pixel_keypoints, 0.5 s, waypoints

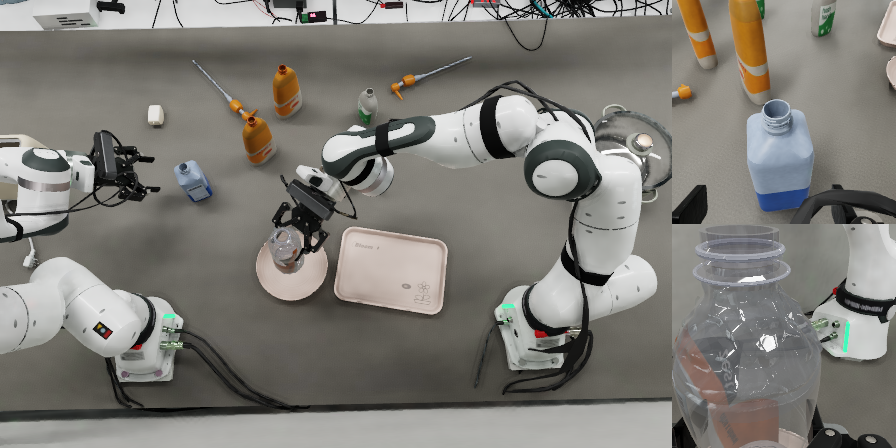R -127 65 1150, -57 81 15, -79 -59 16, 73. L -485 -133 1247, 74 -1 67, 28 91 -29, 89. Camera 1301, 0 -31 -95

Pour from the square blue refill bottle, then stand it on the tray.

R476488529459553532443535526 L291425522340457520333401521
